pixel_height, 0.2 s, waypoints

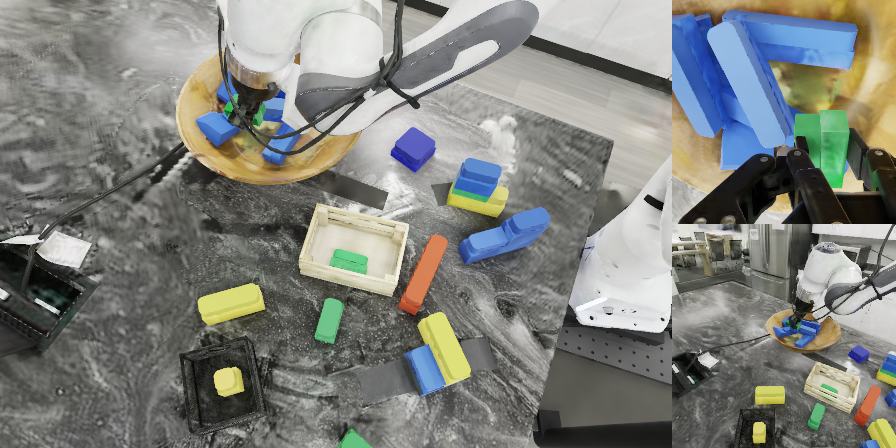R -143 577 511, -25 93 29, -39 18 -90, 33. Camera 697, 1 89 45, 100 -1 0

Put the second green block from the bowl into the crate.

R252112118500500500467
